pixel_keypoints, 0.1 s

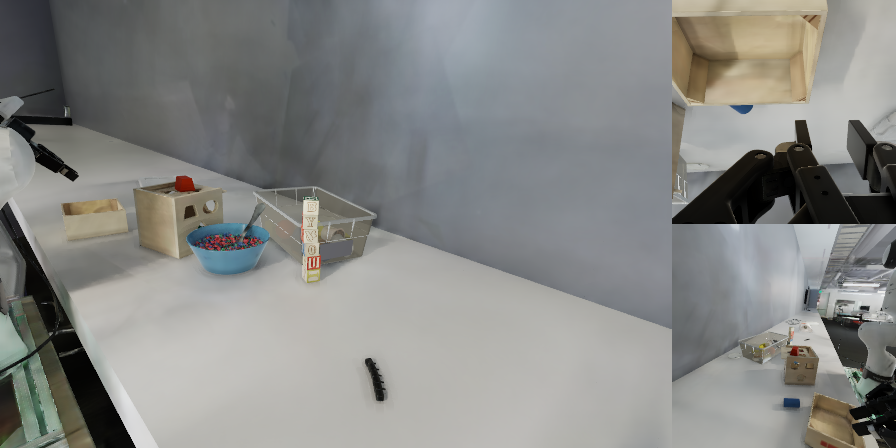R -697 -131 955, 51 56 65, -61 -29 73, 31. Camera 356, 6 -95 -32

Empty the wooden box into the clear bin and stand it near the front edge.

R187373494236425495236420490
